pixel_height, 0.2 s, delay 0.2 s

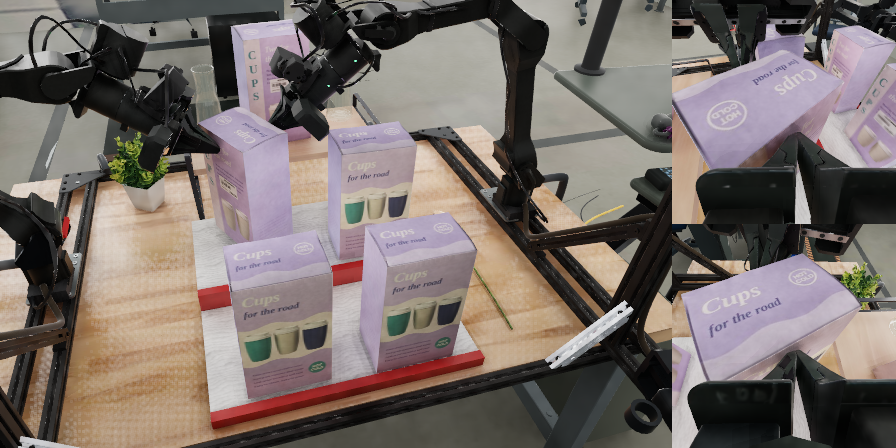R -104 405 774, -74 65 -14, -22 -5 97, 0. L -193 410 715, 87 50 -1, 0 -1 -100, 0. Camera 671, 1 62 79, 100 -1 0

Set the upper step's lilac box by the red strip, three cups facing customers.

R276134274510506498500 L211140268501519502500
